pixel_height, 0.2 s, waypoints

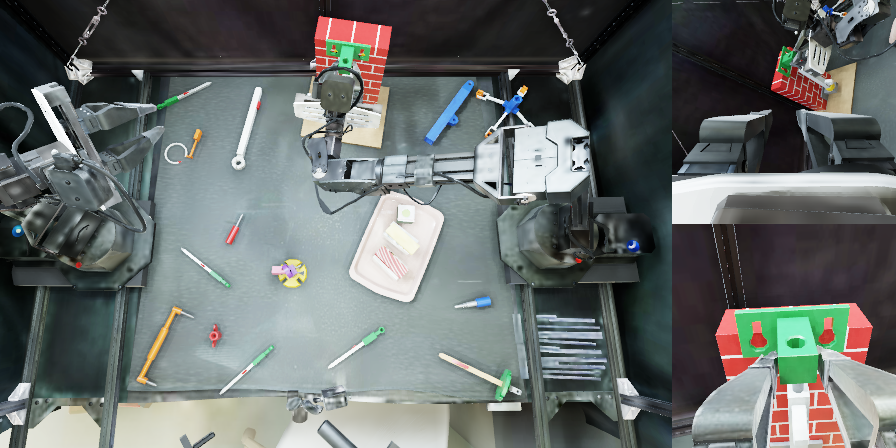R 25 642 447, 16 3 99, 99 0 -16, 22. L -239 488 258, 73 37 58, 11 77 -63, 20. Camera 877, 1 97 23, 100 -1 0

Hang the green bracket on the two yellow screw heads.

R346067232500501501478 L154121387501500501501
